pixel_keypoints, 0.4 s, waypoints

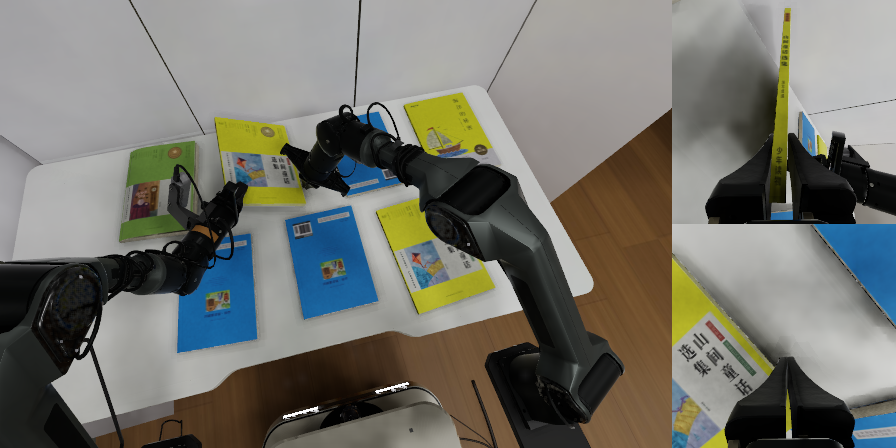R -65 -95 741, -33 27 91, 82 56 13, 0. L -202 -71 670, 26 -69 67, 43 -54 -72, 10. Camera 664, 0 -40 -92

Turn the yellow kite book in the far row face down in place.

R496397480476431482483438482 L366477407405414423400421413
